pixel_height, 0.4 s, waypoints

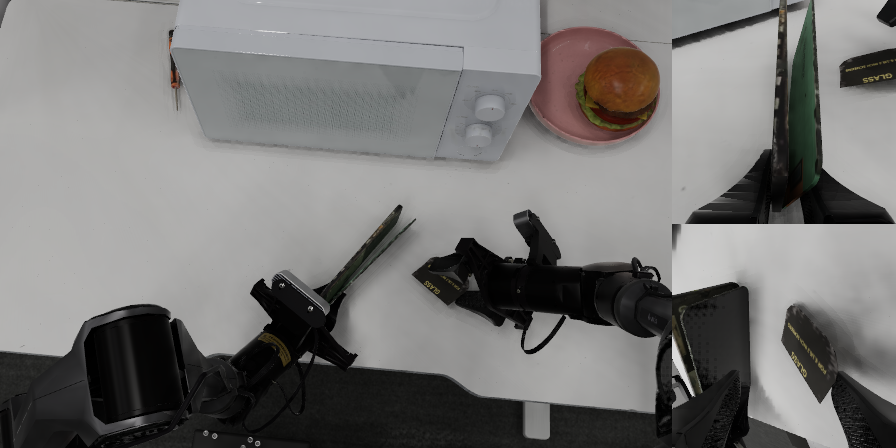R 159 887 236, -64 73 24, 58 67 -47, 65. L -6 914 223, 52 55 65, 78 1 -63, 16. Camera 942, 0 94 34, 100 0 0

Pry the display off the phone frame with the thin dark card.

R469285060501500500501 L332296028500499499499
